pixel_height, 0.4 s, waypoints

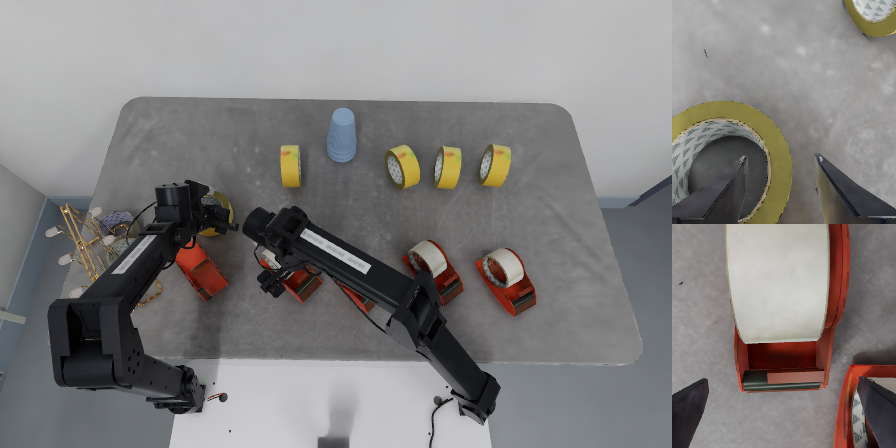R -77 815 261, 0 100 2, 71 -1 71, 86. L -276 825 419, 21 75 63, 94 1 -33, 38. Camera 907, 1 91 42, 100 -1 0

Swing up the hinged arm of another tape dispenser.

R297272091500500500501 L232213084496555504495
